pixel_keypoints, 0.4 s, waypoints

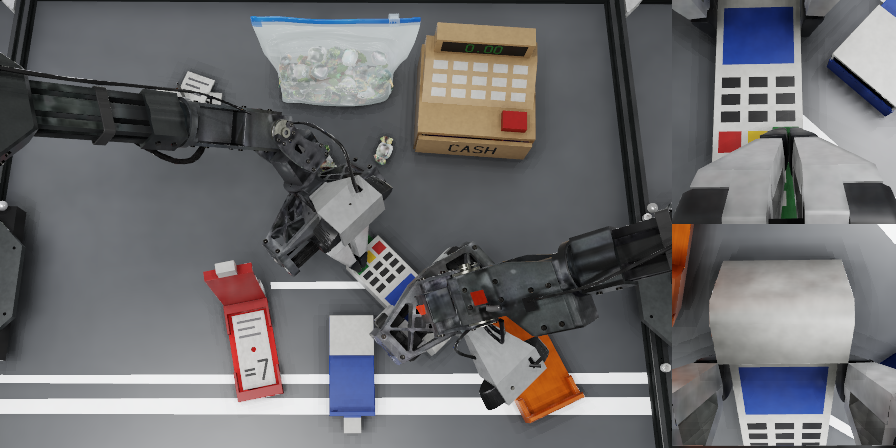R 98 100 814, -14 16 98, -72 66 -21, 55. L 25 46 807, 45 66 60, -72 67 -19, 0. Camera 826, -1 -28 -96

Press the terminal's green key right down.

R610617502590608496571637507 L471461520510570519522554519
